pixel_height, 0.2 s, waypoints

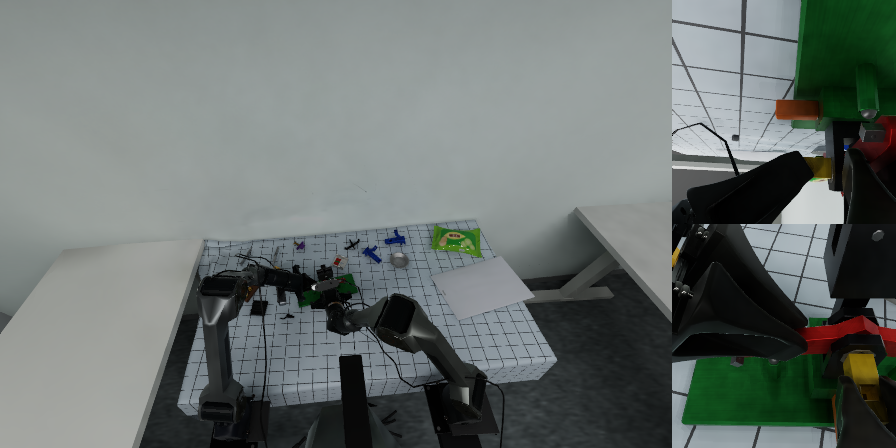R -56 911 470, -20 61 77, 97 -1 25, 14. L -110 912 498, 74 64 19, -25 1 97, 10. Camera 984, -2 75 66, 100 3 0

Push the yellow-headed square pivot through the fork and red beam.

R328291073501501500486 L314285071500500500490
